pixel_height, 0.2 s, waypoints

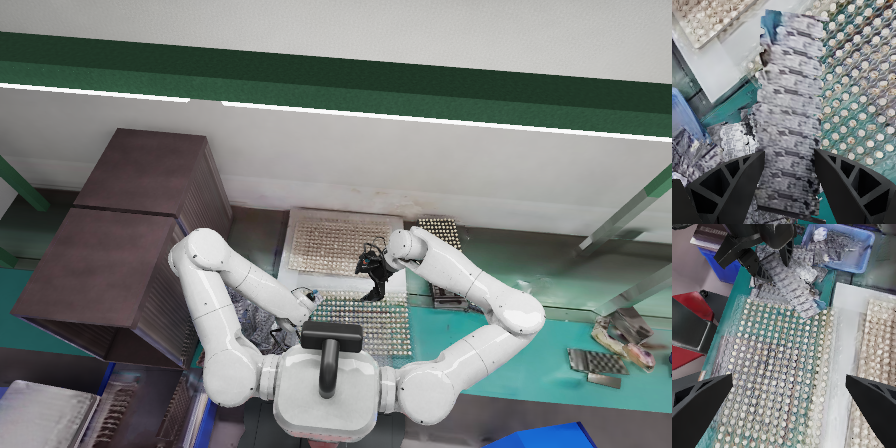R 119 1130 504, -47 88 -8, -17 0 99, 89. L -95 1276 449, -4 96 29, 76 21 -61, 46. Camera 1457, 2 84 54, 100 -3 0

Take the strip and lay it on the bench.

R363284327500500500500 L306310207500517494487
